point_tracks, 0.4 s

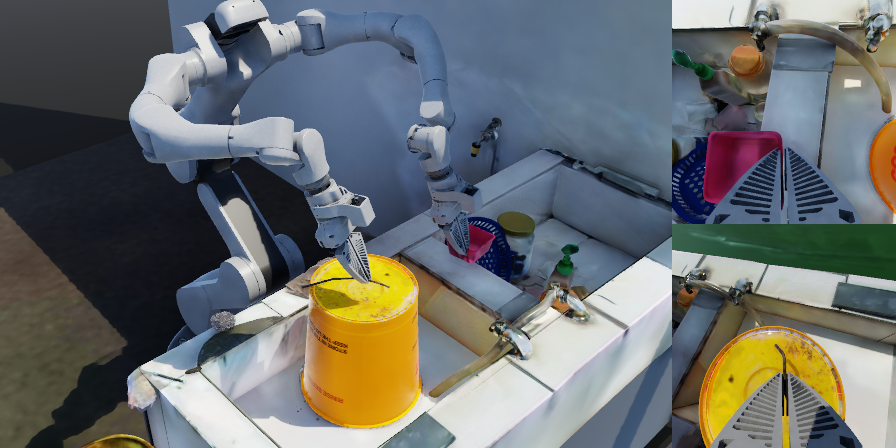R 62 117 1626, 40 81 44, -50 59 -64, 4. L 329 66 1913, 33 79 52, -61 60 -51, 3. Camera 1218, 0 -83 -56
0: (342.5, 233.3, 1.574)
1: (366.6, 273.6, 1.634)
2: (361.4, 280.6, 1.619)
10: (451.8, 212.5, 1.851)
11: (460.9, 252.2, 1.907)
12: (465.6, 246.7, 1.919)

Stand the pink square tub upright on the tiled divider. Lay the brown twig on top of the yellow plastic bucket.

0: (352.4, 232.2, 1.598)
1: (375.1, 271.5, 1.661)
2: (371.6, 277.3, 1.647)
10: (443.6, 220.9, 1.846)
11: (453.3, 259.9, 1.904)
12: (457.3, 255.0, 1.915)
